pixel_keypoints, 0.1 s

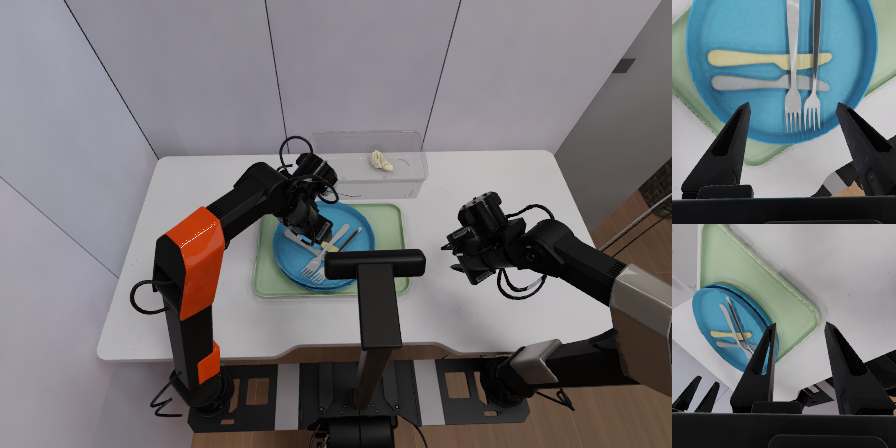R 238 70 788, -25 14 96, 46 89 -1, 39. L -45 14 812, 21 27 94, 82 48 -32, 69. Camera 843, -1 -55 -84

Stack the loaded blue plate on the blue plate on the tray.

R649543500605529500620570500 L462486498498527496462494500
